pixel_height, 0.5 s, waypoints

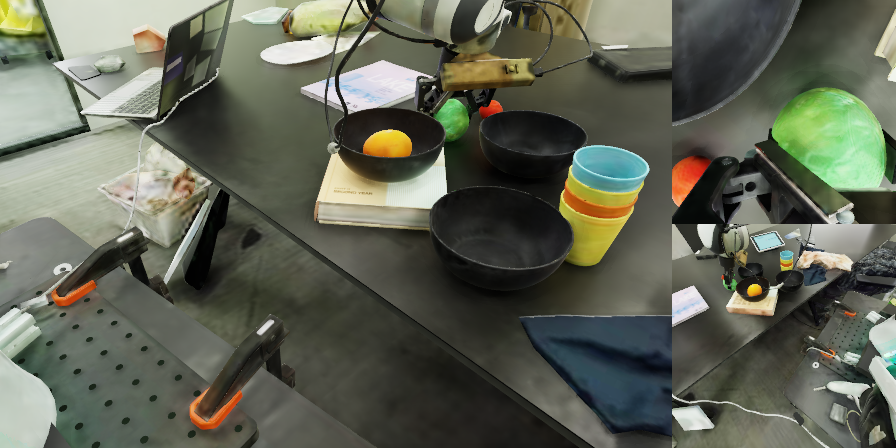R 200 378 825, -3 95 30, -100 0 -9, 70. Camera 410, -2 60 80, 100 3 0

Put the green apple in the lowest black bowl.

R481074136500500500460
